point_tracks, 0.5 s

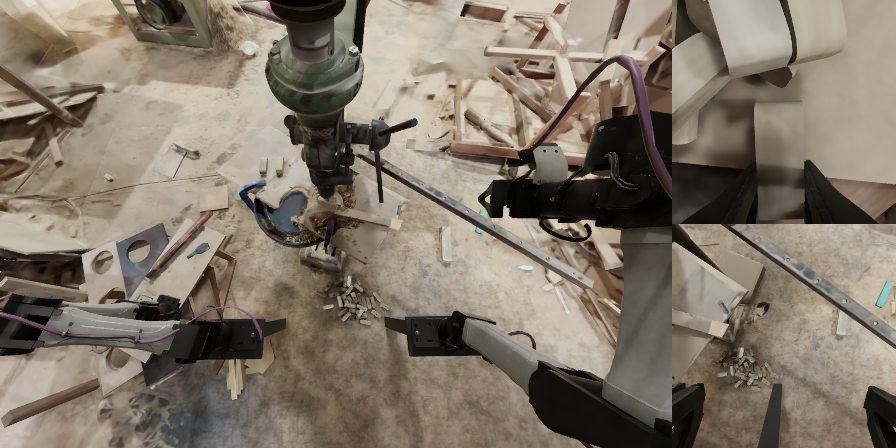R 350 -51 470, -2 -11 99, 100 0 2, 90. L -618 321 858, -31 24 92, 28 -90 33, 22. Camera 720, 1 -35 -94
0: (565.6, 199.6, 0.350)
1: (479.9, 198.9, 0.469)
2: (532.5, 199.2, 0.471)
10: (158.4, 313.1, 0.747)
11: (174.4, 303.6, 0.865)
12: (168.5, 315.2, 0.851)

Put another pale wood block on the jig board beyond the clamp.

10: (139.6, 296.3, 0.650)
11: (160.3, 289.2, 0.765)
12: (155.8, 294.6, 0.759)
